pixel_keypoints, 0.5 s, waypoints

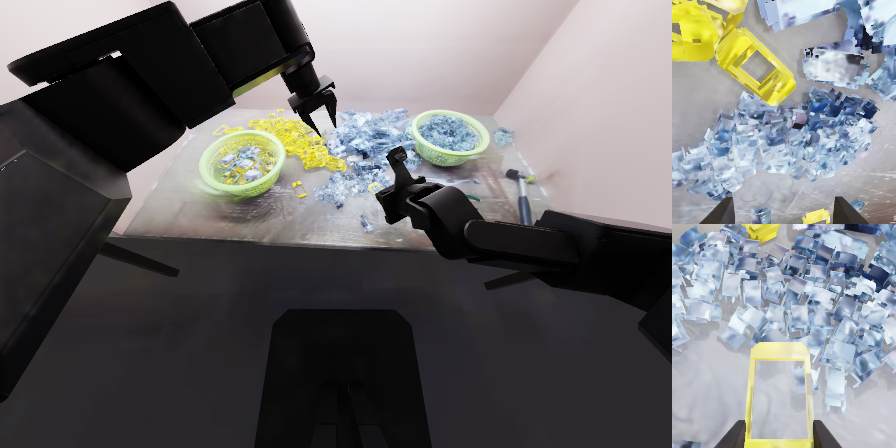R 117 -73 460, -30 -29 91, 88 -45 15, 26. L -25 -244 478, 38 51 77, 87 -49 -11, 41. Base. Camera 441, 0 -49 -87

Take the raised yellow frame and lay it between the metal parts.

R599512528554497519565488521 L445283450485354465460373473
